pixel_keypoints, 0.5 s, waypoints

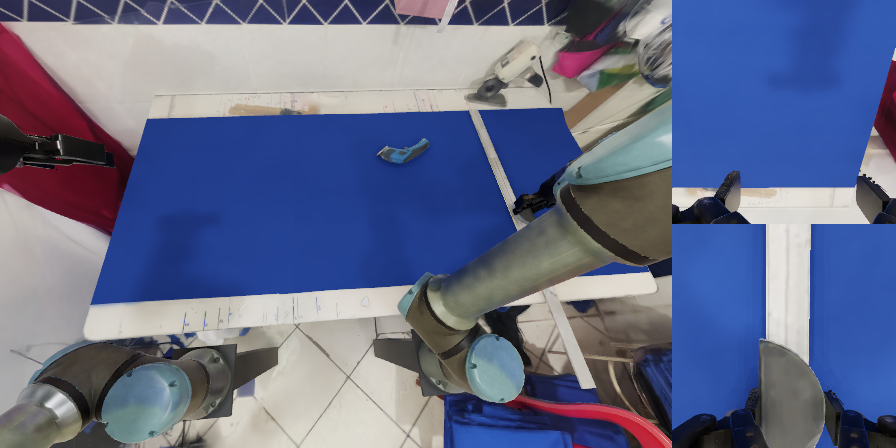R 621 -44 836, -4 41 91, -100 5 -7, 49. L -416 -102 414, -7 -6 100, -100 5 -6, 88. Camera 763, 4 -41 -91

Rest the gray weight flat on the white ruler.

R712455517687483513679483517
